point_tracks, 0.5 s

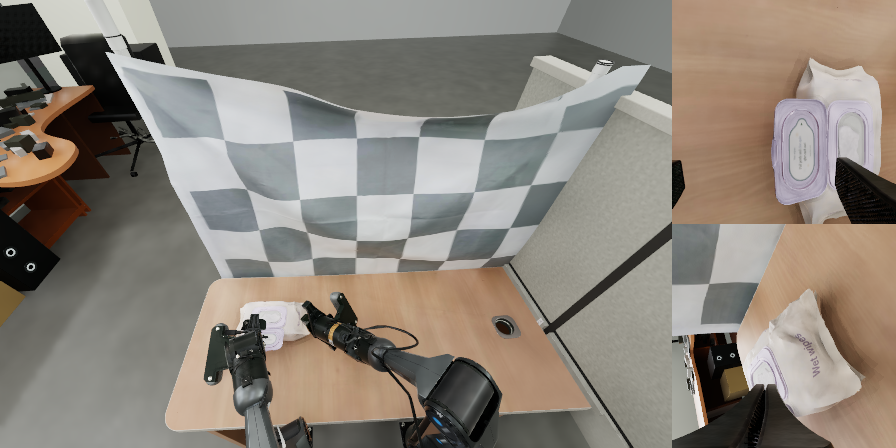R -85 271 776, -65 0 76, 43 83 36, 0. L -211 327 690, -21 44 88, -3 -90 44, 96. Camera 857, -3 -71 -71
0: (333.2, 331.5, 0.685)
1: (304.6, 316.5, 0.772)
2: (307.9, 321.4, 0.780)
10: (249.2, 351.9, 0.584)
11: (255.1, 328.5, 0.715)
12: (250.1, 379.4, 0.664)

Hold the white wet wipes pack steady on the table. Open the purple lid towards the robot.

done
